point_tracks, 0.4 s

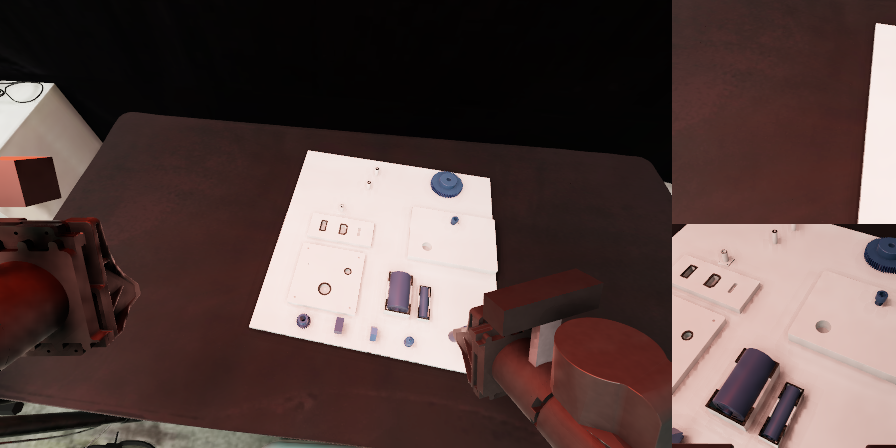R 165 145 421, -22 -34 91, 97 -21 15, 13. L -216 70 325, -3 -27 96, 100 0 3, 25. Camera 528, 1 -53 -85
0: (537.7, 419.8, 0.312)
1: (453.1, 340.1, 0.419)
2: (476.5, 333.3, 0.424)
10: (2.0, 384.9, 0.210)
11: (140.5, 294.3, 0.326)
12: (94.3, 294.8, 0.325)

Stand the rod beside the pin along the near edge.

0: (525.7, 419.9, 0.329)
1: (452.7, 343.8, 0.438)
2: (466.4, 340.0, 0.441)
10: (2.1, 384.7, 0.210)
11: (140.7, 294.4, 0.326)
12: (94.2, 294.8, 0.325)
